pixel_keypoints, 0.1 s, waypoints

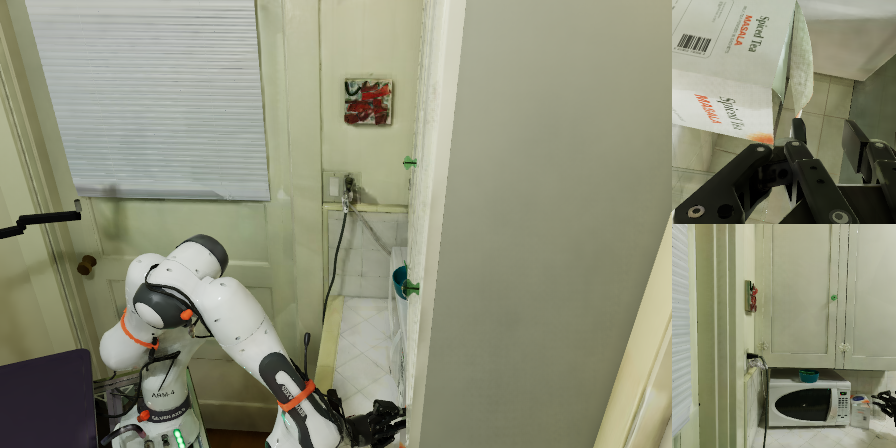R 166 463 1544, 89 -11 45, 7 -92 -37, 30. Camera 1396, 0 -84 -54

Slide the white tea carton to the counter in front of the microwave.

R524807503566801504568776505
